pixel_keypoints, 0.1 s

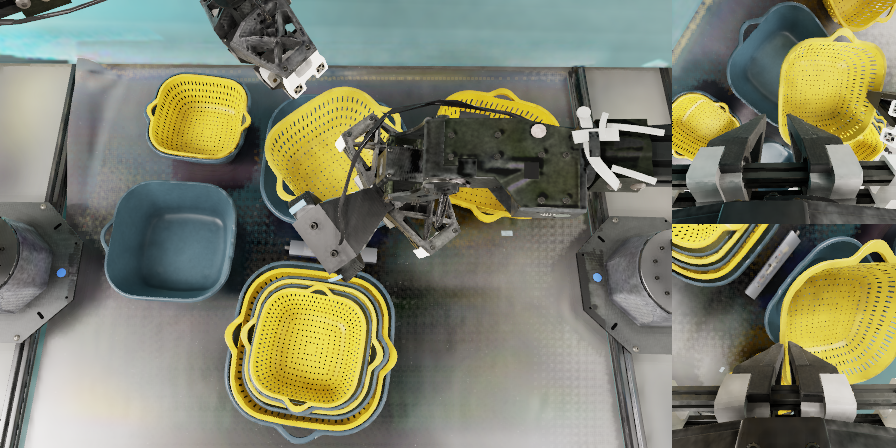R 52 -33 566, -14 12 98, -59 -80 2, 2. L -57 -169 553, 26 31 91, 64 65 -40, 22. Camera 716, 3 -29 -96

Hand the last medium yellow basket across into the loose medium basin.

R571426501546469501538451501 L406179498464306496440275500
